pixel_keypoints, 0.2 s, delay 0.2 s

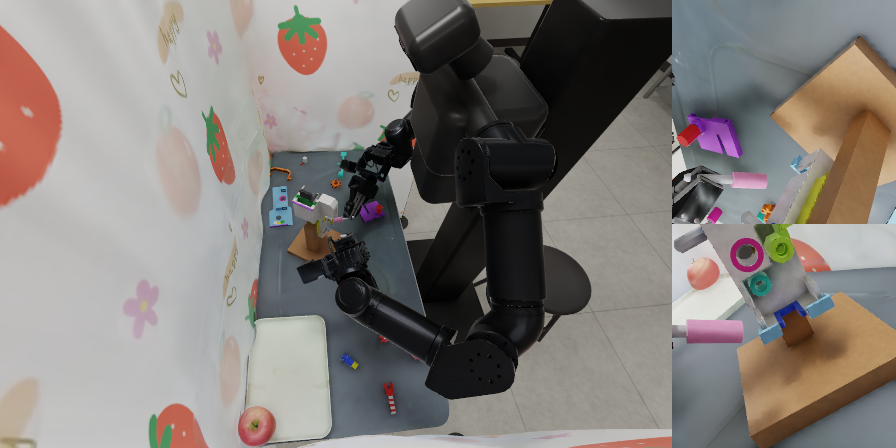R 44 -30 1006, -45 89 4, 63 28 72, 7. L 48 56 901, 14 -15 98, -40 -91 -8, 27. Camera 956, 0 -56 -83

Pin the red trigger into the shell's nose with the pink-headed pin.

R538450487521499468524503461 L513544500513516500521542500
